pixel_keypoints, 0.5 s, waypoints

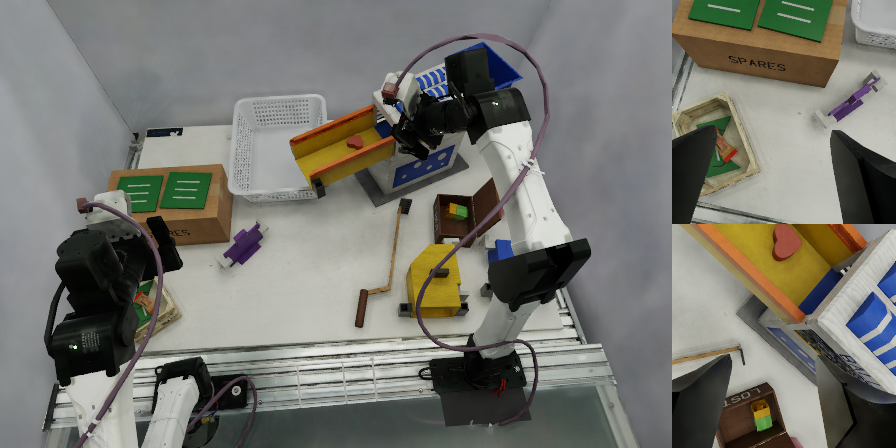R 146 -184 818, -59 -8 80, 35 -92 17, 61. L -342 38 711, -20 -54 82, 98 -19 11, 82. Camera 932, -1 -51 -86

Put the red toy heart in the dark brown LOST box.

R577344505528360512556318510 L296600500340523501279540500
